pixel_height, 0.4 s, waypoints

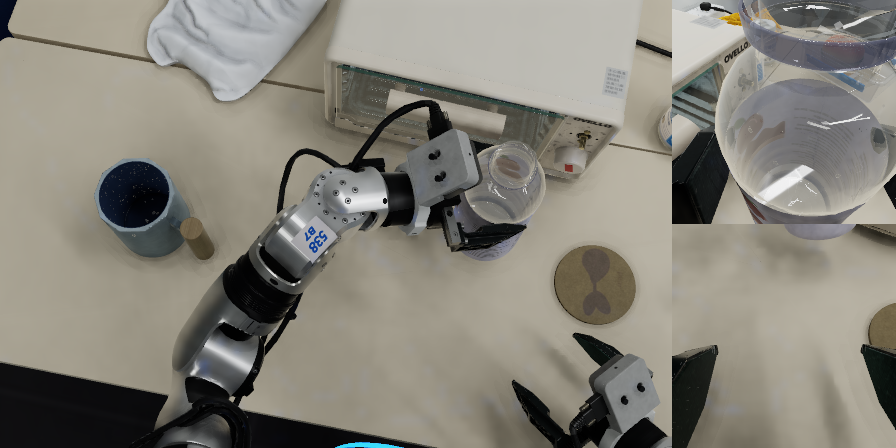R 221 863 103, -56 43 70, 81 11 58, 82. L 159 749 253, 94 29 16, 19 -5 -98, 72. Camera 920, 0 96 28, 100 0 0

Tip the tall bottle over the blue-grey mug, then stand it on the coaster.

R552365057500500500500 L622242155502505502484
